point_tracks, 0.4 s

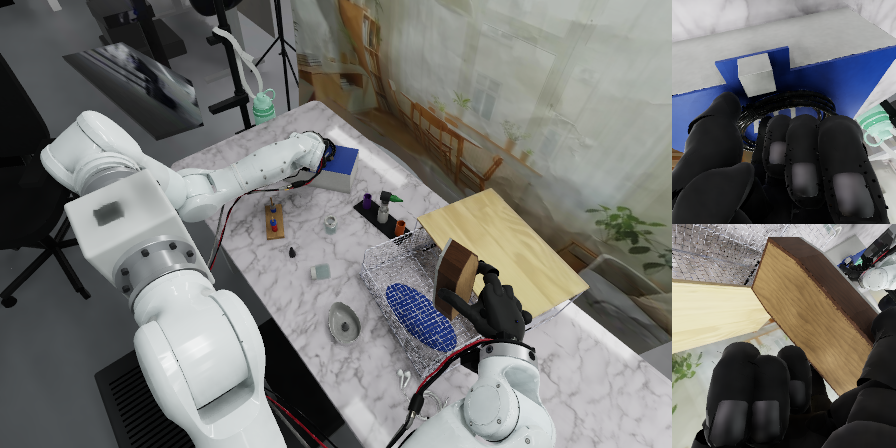R 240 117 683, -59 -45 67, -79 49 -37, 52, tips -10 -102 198, 13 -163 197, 11 -119 114, 15 -111 103, 21 -115 96. L -52 -216 1234, 18 56 81, -18 -79 59, 33, tips -31 136 201, -23 167 201, -11 118 119, -7 114 105, 2 117 92. Camera 964, 0 -60 -80
0: (522.7, 327.2, 0.602)
1: (475.6, 276.0, 0.696)
2: (450.3, 297.0, 0.670)
3: (-0.010, -0.102, 0.198)
4: (0.013, -0.163, 0.197)
5: (0.011, -0.119, 0.114)
6: (0.015, -0.111, 0.103)
7: (0.021, -0.115, 0.096)
10: (312.6, 133.7, 1.136)
11: (319.6, 155.2, 1.249)
12: (322.0, 165.9, 1.218)
13: (-0.031, 0.136, 0.201)
14: (-0.023, 0.167, 0.201)
15: (-0.011, 0.118, 0.119)
16: (-0.007, 0.114, 0.105)
17: (0.002, 0.117, 0.092)

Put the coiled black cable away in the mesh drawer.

0: (522.7, 327.2, 0.602)
1: (467.8, 282.5, 0.688)
2: (458.5, 290.2, 0.678)
3: (-0.011, -0.101, 0.198)
4: (0.012, -0.163, 0.198)
10: (312.6, 134.3, 1.138)
11: (320.3, 159.0, 1.241)
12: (321.2, 163.1, 1.229)
13: (-0.020, 0.144, 0.197)
14: (-0.016, 0.155, 0.196)
